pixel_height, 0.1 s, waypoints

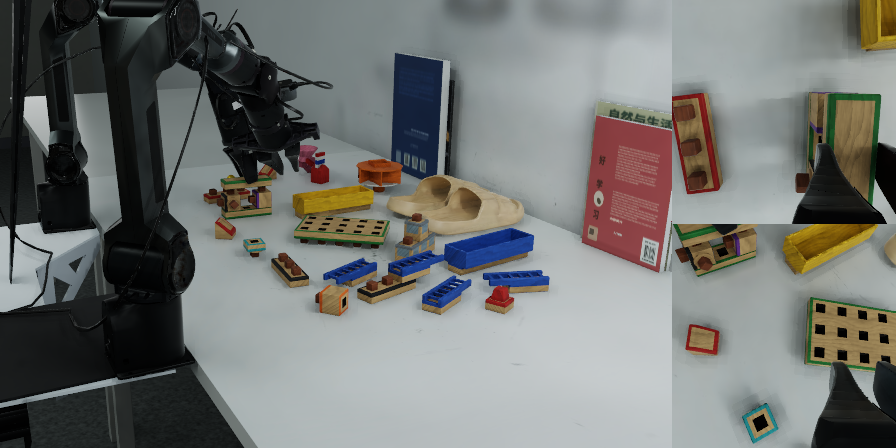R -77 297 1256, 23 76 61, 97 -21 -11, 21. L -167 368 1463, 25 96 10, 40 -1 -91, 31. Camera 451, 0 30 95, 100 -1 0

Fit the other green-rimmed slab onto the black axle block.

R288164154500500500501 L248179075500500499469
